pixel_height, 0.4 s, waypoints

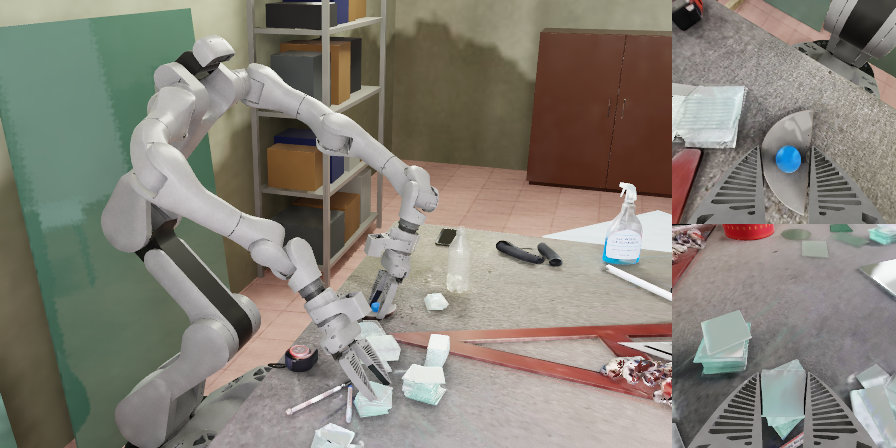R 90 856 1317, 55 77 -32, -49 0 -87, 58. L 113 891 1762, -32 94 -9, -27 0 96, 63. Camera 916, 0 34 94, 100 0 0

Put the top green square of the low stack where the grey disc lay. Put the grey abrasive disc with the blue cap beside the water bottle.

R377365089501485499496 L384296043499479500495
